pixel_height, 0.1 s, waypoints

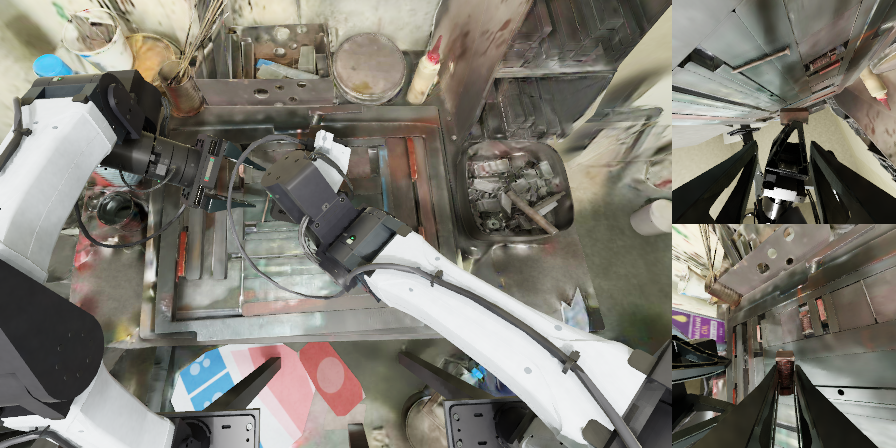R -61 501 198, -36 71 60, 87 49 -7, 19. L -127 477 190, 79 61 -5, 30 -31 90, 56. Camera 605, 1 97 26, 100 -1 0

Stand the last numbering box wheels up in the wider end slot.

R344161080484486458481 L233205140536527531501
